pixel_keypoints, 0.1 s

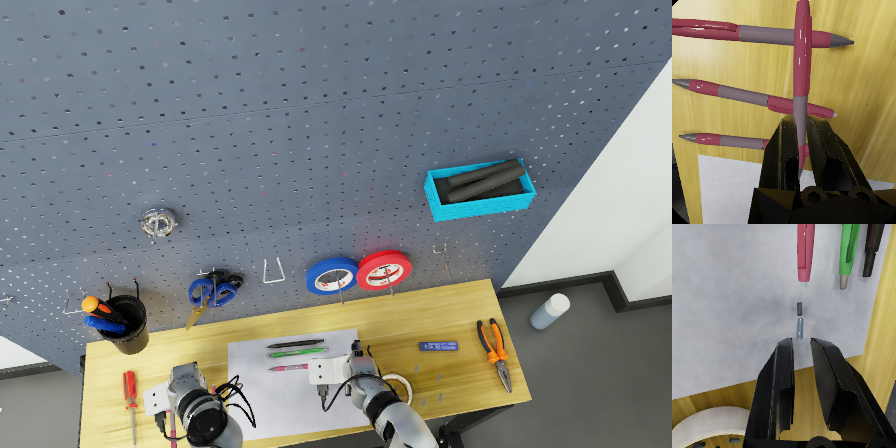R 21 306 1094, -18 18 97, -8 -98 16, 13. L -296 371 1056, -12 52 85, -30 -83 47, 8. Camera 1132, 1 -49 -87

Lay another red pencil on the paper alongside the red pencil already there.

R524717478513724479513696481 L352737484359751484360766488
